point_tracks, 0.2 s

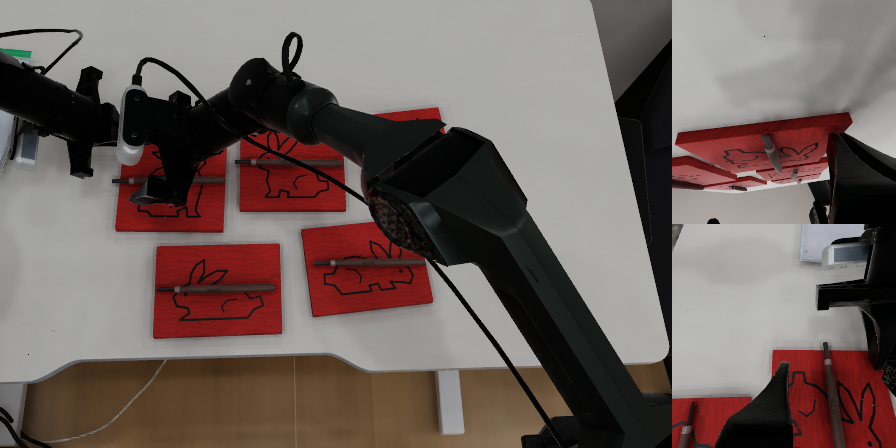R -243 -72 843, -75 29 60, -5 -92 38, 79. L -280 -113 909, 52 23 82, -1 -96 27, 0. Camera 851, 9 -37 -92
0: (202.8, 131.8, 0.771)
1: (140.4, 203.1, 0.825)
2: (145.1, 132.6, 0.862)
10: (52.3, 107.6, 0.810)
11: (130.0, 133.6, 0.911)
12: (128.9, 147.4, 0.906)

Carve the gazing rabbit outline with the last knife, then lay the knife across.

0: (223.3, 123.0, 0.742)
1: (155.8, 204.2, 0.792)
2: (160.6, 115.7, 0.836)
10: (36.2, 91.4, 0.776)
11: (120.5, 106.9, 0.882)
12: (116.2, 149.4, 0.866)
